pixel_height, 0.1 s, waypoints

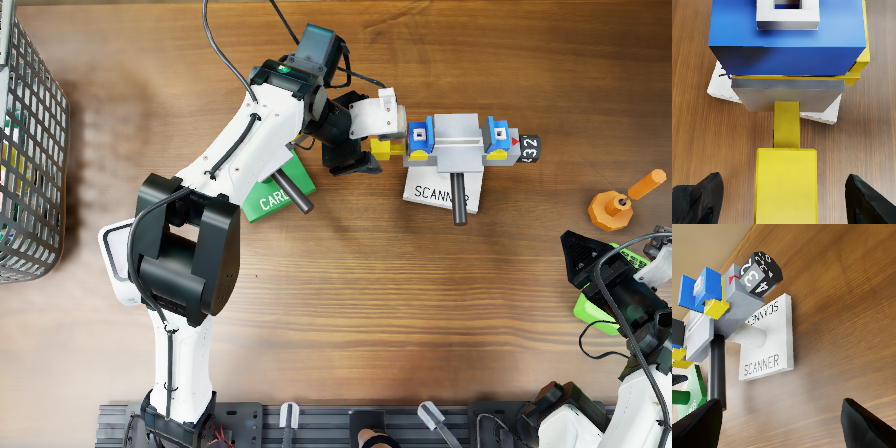R 329 761 206, -30 48 82, 68 71 -17, 62. L 49 805 379, 62 78 1, 2 0 -100, 61. Camera 906, -1 95 30, 100 1 0

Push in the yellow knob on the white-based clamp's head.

R580249145500500501501 L374149102501499500460
